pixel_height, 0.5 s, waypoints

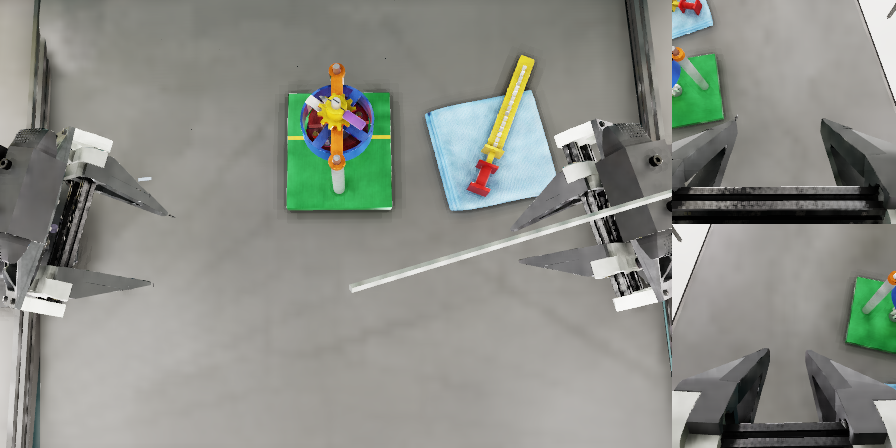R 161 531 88, -71 68 -19, -26 -1 97, 23. L -186 525 85, 73 66 -15, -19 -2 -98, 60. Camera 805, -3 98 20, 100 3 0

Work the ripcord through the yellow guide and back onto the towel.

R527244279499500500501 L147246280500500500501
